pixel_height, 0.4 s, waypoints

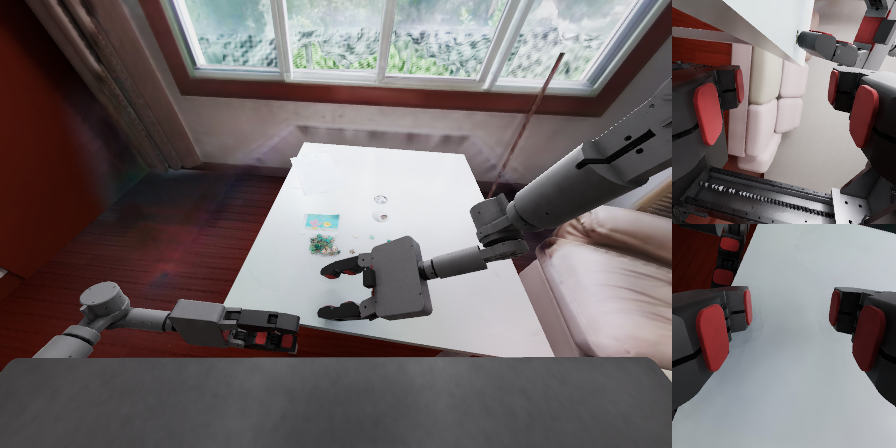R -26 632 290, -76 64 11, 3 -13 99, 105. L -117 661 189, 99 16 -5, 16 -99 4, 106. Base. Camera 665, 0 75 67, 100 0 0

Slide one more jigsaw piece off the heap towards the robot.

R327297038500500499501 L292334005500501500500 B500500500
